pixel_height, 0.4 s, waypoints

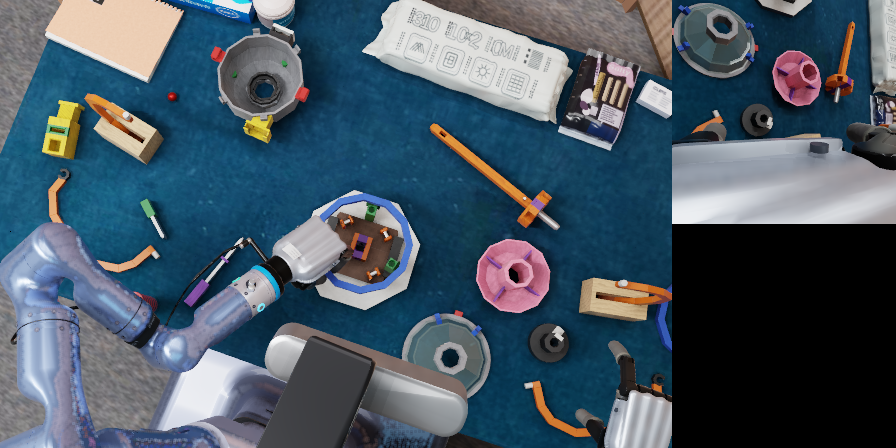R 374 1129 -39, -34 76 54, 29 -46 84, 99, tips -22 47 137, -29 165 135, -29 84 76, -47 87 73, -63 88 64. L -12 1263 131, 34 86 -39, 75 1 67, 10, tips 31 92 130, 36 121 128, 36 85 76, 53 87 71, 71 91 66. Camera 1363, 0 99 17, 100 0 0

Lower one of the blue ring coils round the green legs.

R599384234500500500501t500500500 L328273095500500500490
